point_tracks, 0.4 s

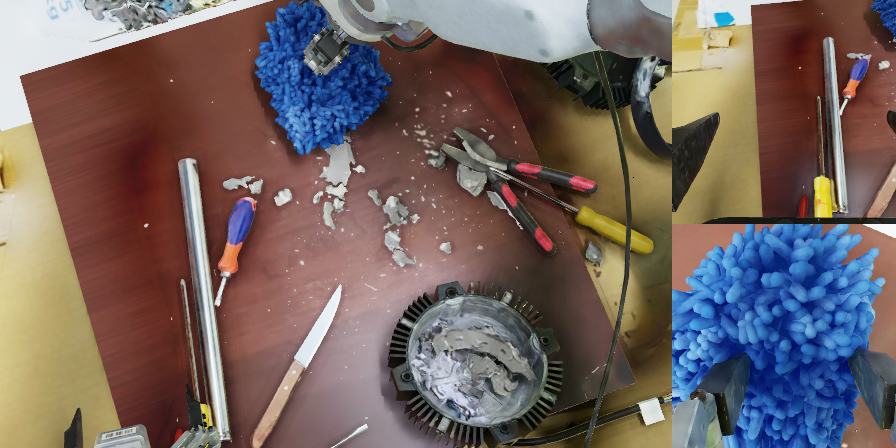R -4 -205 1230, -20 10 97, 70 -69 21, 59. L -191 164 980, -19 -60 77, 97 -21 8, 101. Camera 1194, 0 -29 -96
0: (355.1, 21.7, 1.113)
1: (309.4, 72.9, 1.221)
2: (355.9, 29.4, 1.238)
10: (139.3, 500.2, 0.887)
11: (196.8, 383.0, 0.984)
12: (69.8, 411.8, 0.975)

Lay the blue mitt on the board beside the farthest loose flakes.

0: (359.7, 25.7, 1.139)
1: (327.0, 64.0, 1.252)
2: (349.8, 42.8, 1.260)
